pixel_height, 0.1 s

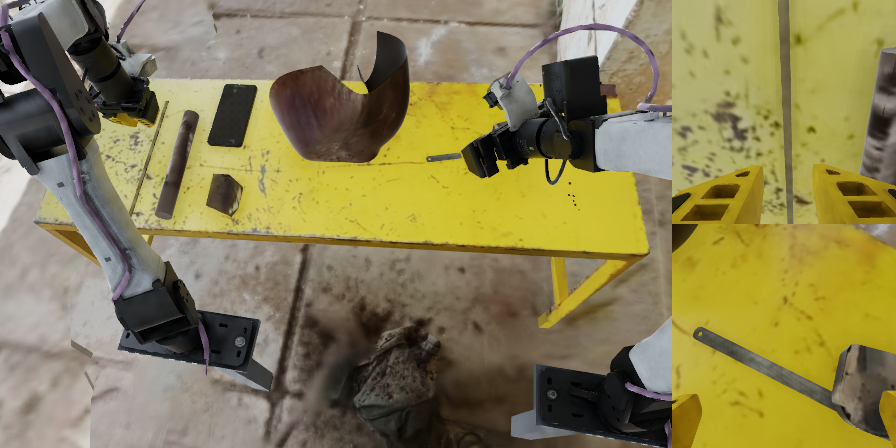R 204 662 471, -36 75 56, 85 2 53, 94. L -423 666 557, -1 100 1, 99 1 -11, 25. Camera 728, -8 89 44, 100 9 0

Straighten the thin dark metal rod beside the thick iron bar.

R512131078511505505501 L141121062500500500499
